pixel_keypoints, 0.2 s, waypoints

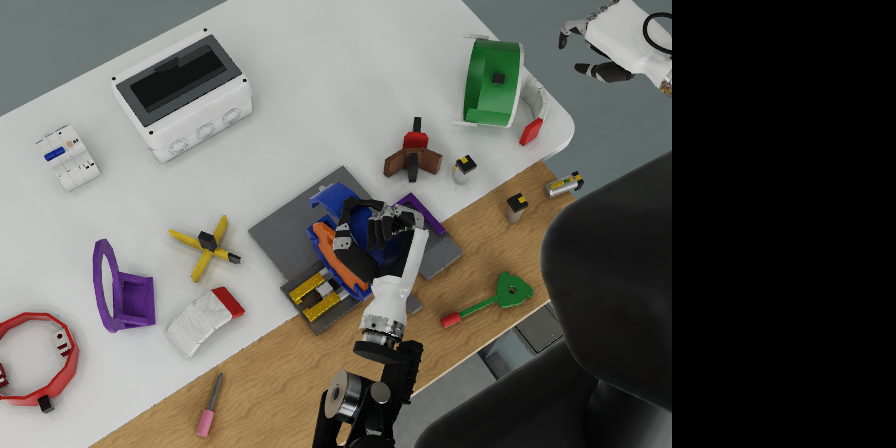R 333 -238 1111, -67 36 65, -66 -69 -29, 31, tips -112 113 151, -125 168 165, -106 114 121, -122 112 104, -143 110 95. L 21 -22 1024, -63 -66 39, 77 -54 33, 16, tips 48 117 186, 51 170 197, 52 125 145, 71 130 131, 93 133 126. Camera 1173, 0 -42 -91

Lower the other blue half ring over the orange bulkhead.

R811183500744272501722228499i500500500 L575575509519475505509487510t500500500i500499500
